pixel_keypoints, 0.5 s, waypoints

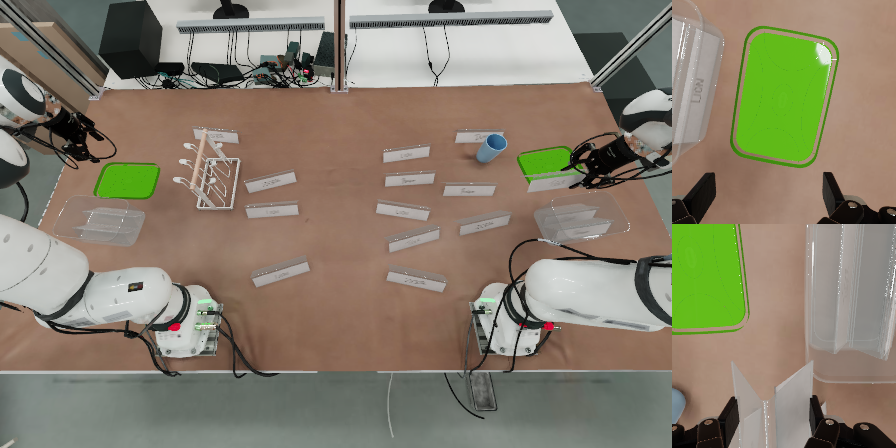R 769 -151 859, -19 35 92, 14 94 -33, 61. L -807 -249 889, 1 37 93, -16 -92 36, 89. Camera 936, -1 -35 -94

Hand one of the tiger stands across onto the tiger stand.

R824430494773451487779468501 L193419453236430458230469462
